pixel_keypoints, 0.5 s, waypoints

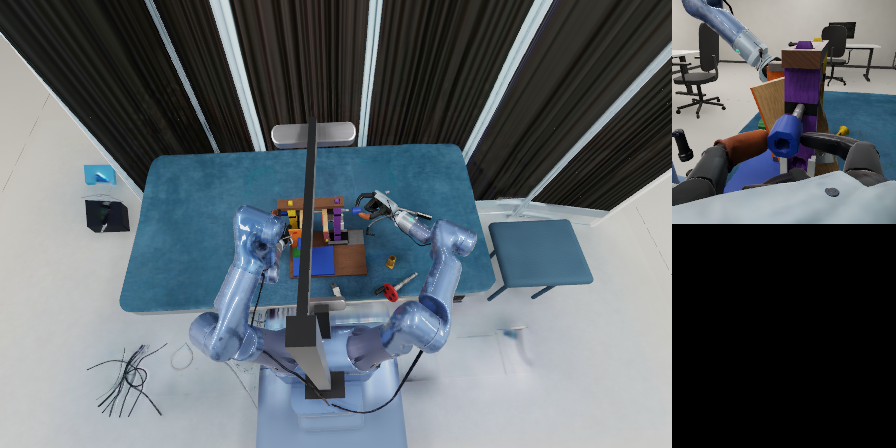R 77 -46 1209, -95 27 -13, -30 -84 46, 24, tips 3 102 109, -8 123 134, -13 79 74, -29 85 66, -47 88 59. L -206 -46 1203, -7 -100 6, -16 7 99, 14, tips -4 105 107, 14 121 132, 23 76 91, 36 82 75, 55 87 71. Camera 1265, -1 -48 -88

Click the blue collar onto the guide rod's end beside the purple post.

R553467497520483504519476495t500500500i500500500r500500500l500500500 L444532500442480495442479506t500500501r500500500
